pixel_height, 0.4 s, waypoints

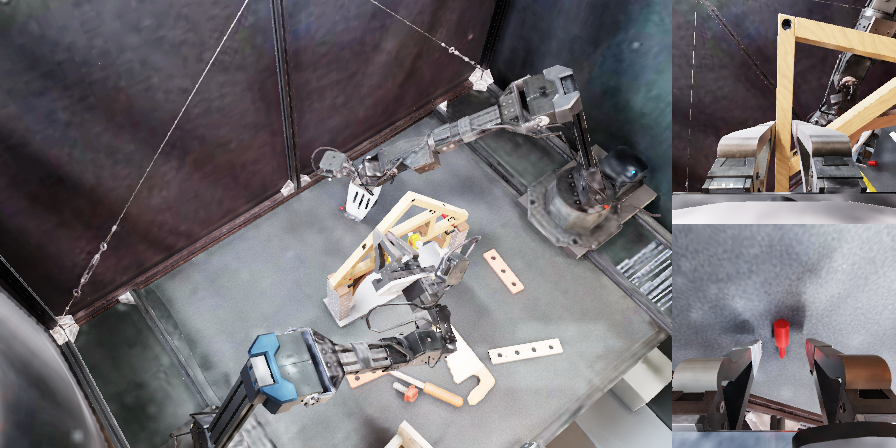R 35 1190 763, -34 93 12, -34 -1 -94, 34. L 83 951 552, -40 -16 90, 67 62 40, 13. Camera 1215, 0 86 52, 100 0 0

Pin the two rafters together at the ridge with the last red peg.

R353210015500501498501 L382234265500500500487
